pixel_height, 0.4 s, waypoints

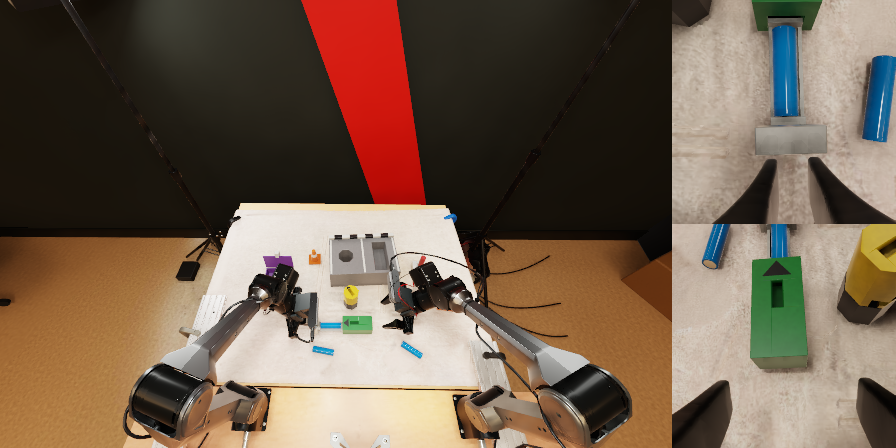R 128 785 295, -65 76 1, 3 1 100, 67. L -108 806 287, 38 93 -2, 0 -2 -100, 15. Camera 876, -2 77 63, 100 3 0

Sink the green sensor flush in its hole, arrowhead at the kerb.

R371317092501498509501 L300321056502501476500
